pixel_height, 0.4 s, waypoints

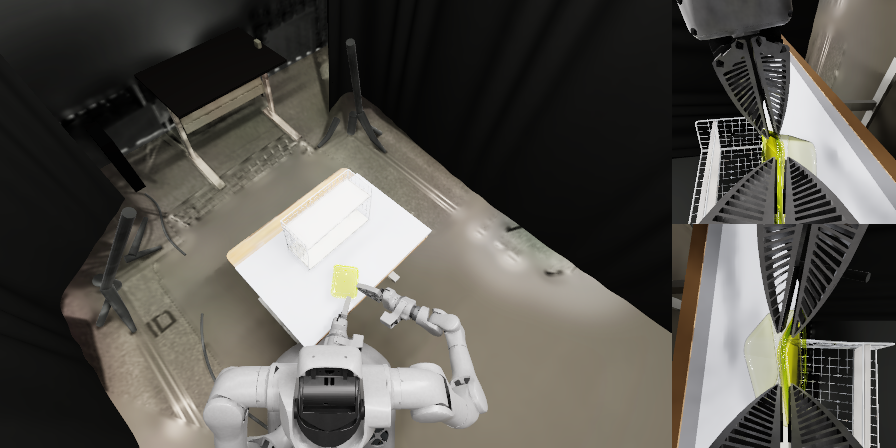R 105 1373 559, -81 26 53, -22 -97 14, 6. L 56 1371 501, 24 26 94, -7 97 -25, 7. Camera 1447, 0 84 54, 100 0 0

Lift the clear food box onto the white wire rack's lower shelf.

R353255084500520500494 L340265086499521499493
